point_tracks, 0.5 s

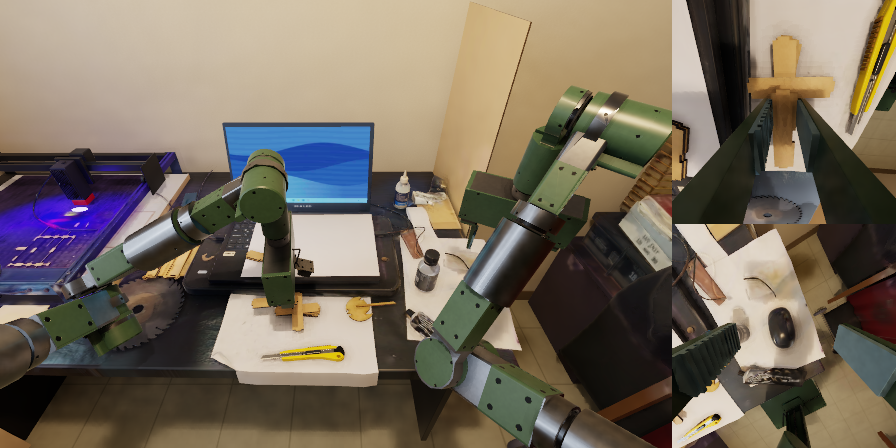R 289 44 572, 14 59 80, 86 32 -39, 86. L -94 141 617, 1 77 64, 10 64 -76, 21. Base. Head 0 40. Camera 559, 0 -77 -64
0: (518.8, 206.6, 0.476)
1: (467.3, 238.8, 0.592)
2: (530.3, 259.6, 0.551)
10: (280.1, 253.0, 0.540)
11: (287.3, 305.7, 0.602)
12: (287.6, 288.6, 0.633)
base: (0.000, 0.000, 0.000)
head: (0.000, 0.697)

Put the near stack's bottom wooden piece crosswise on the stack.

0: (518.9, 206.5, 0.476)
1: (467.3, 238.8, 0.592)
2: (530.2, 259.7, 0.551)
10: (280.9, 256.0, 0.538)
11: (287.8, 307.3, 0.602)
12: (287.7, 292.9, 0.628)
